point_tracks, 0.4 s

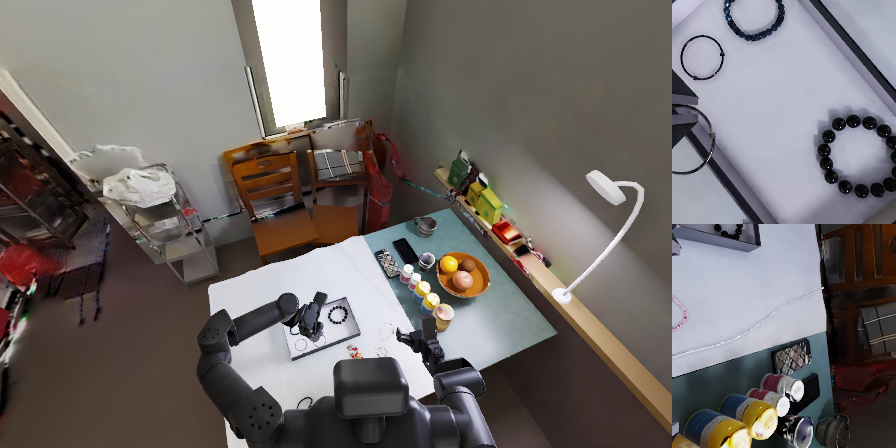R 282 378 1128, -15 -24 96, 98 -14 12, 107. L -90 460 1218, 3 65 76, 94 23 -23, 7. Camera 1316, -2 -64 -77
0: (425.1, 344.8, 1.013)
1: (395.0, 327.8, 1.120)
2: (427.1, 321.7, 1.136)
10: (311.1, 326.1, 1.126)
11: (316.9, 338.6, 1.215)
12: (310.8, 336.5, 1.221)

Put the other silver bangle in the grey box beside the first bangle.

10: (310.7, 322.9, 1.187)
11: (315.4, 334.7, 1.276)
12: (311.0, 333.2, 1.281)
